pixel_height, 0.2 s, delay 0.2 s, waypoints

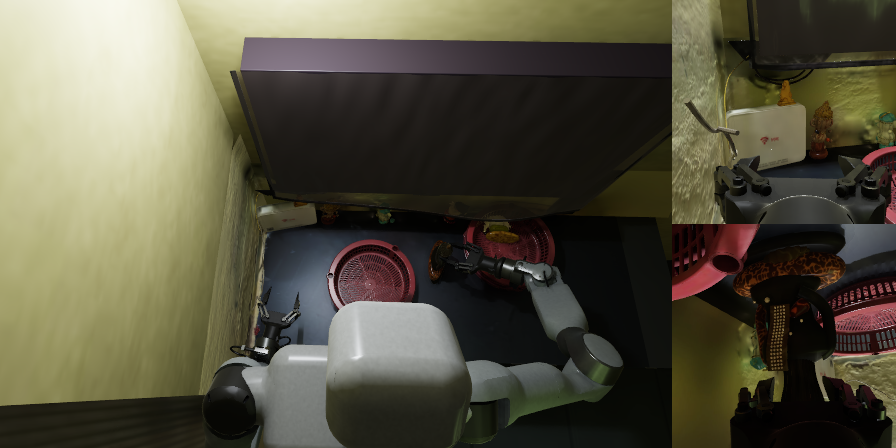R 351 1358 423, -79 43 43, -48 0 -88, 57. L -178 1335 286, 19 26 95, 98 1 -19, 89. Camera 1540, -1 93 36, 100 1 0

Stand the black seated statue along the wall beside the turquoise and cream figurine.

R447248208500516500459 L284291204500500500501
